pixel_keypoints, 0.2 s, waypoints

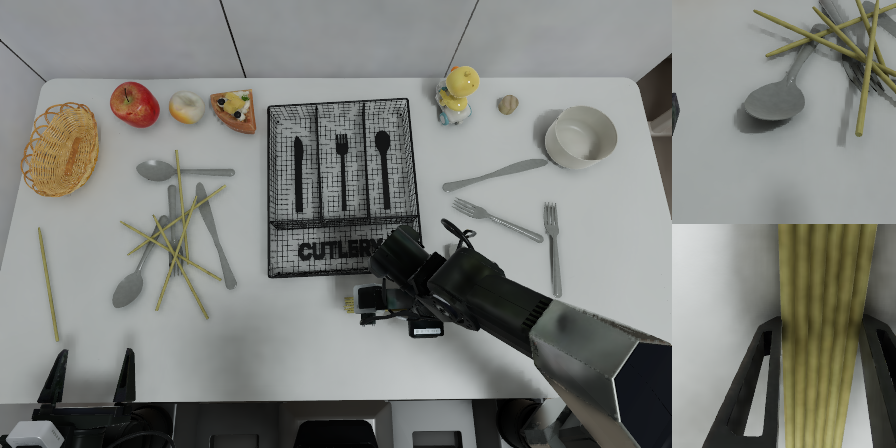R 128 130 676, -3 25 97, -4 -97 24, 26. L -340 189 570, -1 -92 38, 100 -4 -7, 92. Camera 699, 1 -27 -96

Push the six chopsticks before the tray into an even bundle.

R593610500578636500575600498
